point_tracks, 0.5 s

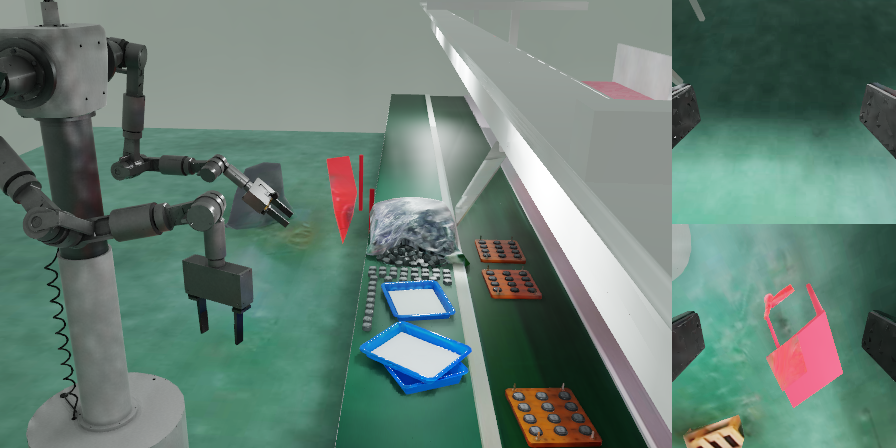R -267 252 1498, 0 94 34, 87 17 -47, 94. L -179 -21 2340, 76 63 17, -8 34 -94, 94. Base. Camera 861, 0 -94 -34
0: (218.1, 285.5, 1.457)
1: (202.5, 326.3, 1.525)
2: (240.9, 338.4, 1.471)
10: (261.2, 197.1, 2.320)
11: (284.4, 223.5, 2.287)
12: (289.2, 213.1, 2.393)
base: (0.000, 0.000, 0.000)

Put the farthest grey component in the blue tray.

0: (218.1, 285.5, 1.457)
1: (202.6, 326.3, 1.525)
2: (240.9, 338.4, 1.471)
base: (0.025, 0.004, 0.034)
